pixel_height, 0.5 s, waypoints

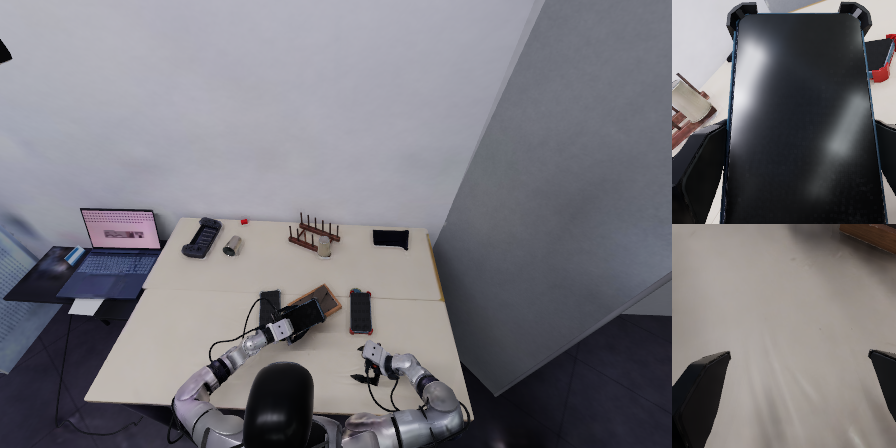R 88 956 335, -78 58 24, 31 2 95, 82. L -98 911 458, 78 21 59, 44 47 -76, 79. Camera 1036, 2 71 70, 100 -2 0

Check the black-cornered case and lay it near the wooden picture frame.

R357363080500500500501 L310339065443522532485
